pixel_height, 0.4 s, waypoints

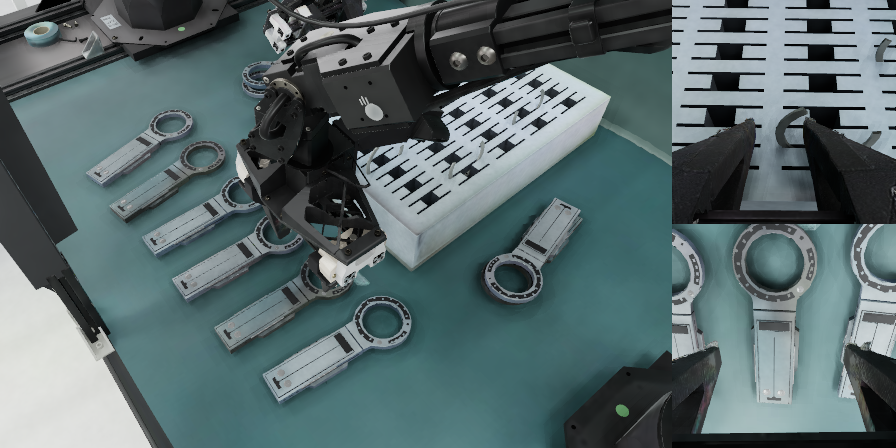R -33 428 319, -5 100 6, 62 8 -78, 66. L 19 433 635, 58 46 -67, -76 0 -65, 25. Camera 510, -1 77 64, 100 1 0

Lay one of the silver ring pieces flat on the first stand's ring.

R306254082 L354060077500500500475
